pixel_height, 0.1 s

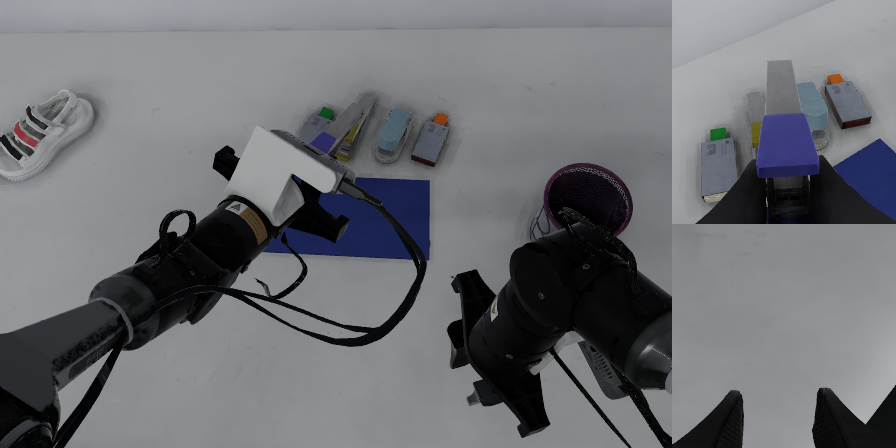R 125 760 216, -17 98 -6, 34 0 -94, 29. L -20 755 436, 49 43 75, 83 1 -55, 18. Camera 868, 0 90 44, 100 0 0

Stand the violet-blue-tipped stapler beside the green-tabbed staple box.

R472377108500500500501 L298132129502491499485
